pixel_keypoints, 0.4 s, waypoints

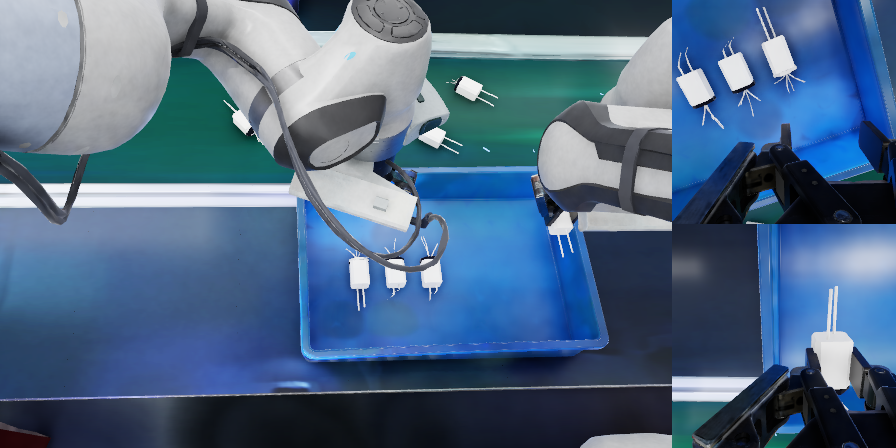R 307 -11 828, -6 45 89, -100 2 -7, 27. L 24 -30 825, -7 44 90, -95 -30 7, 56. Camera 857, 5 -45 -89

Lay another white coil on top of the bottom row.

R751424496721493496707493498 L446344524433396530464448510
